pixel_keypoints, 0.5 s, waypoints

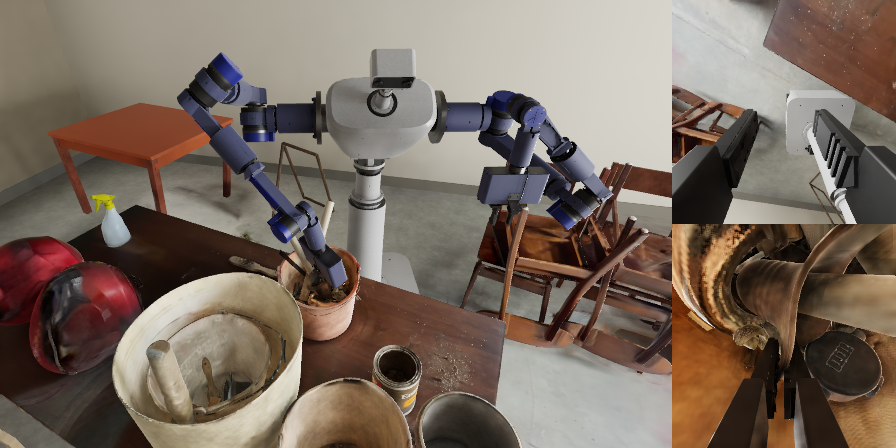R -14 169 1057, 21 70 68, -57 -48 67, 3. L 444 -10 981, 0 82 57, -100 1 -2, 35. Base. Camera 862, 0 -83 -56

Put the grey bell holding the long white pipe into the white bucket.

R482486420493536430490532425 L676435500655494500673494500
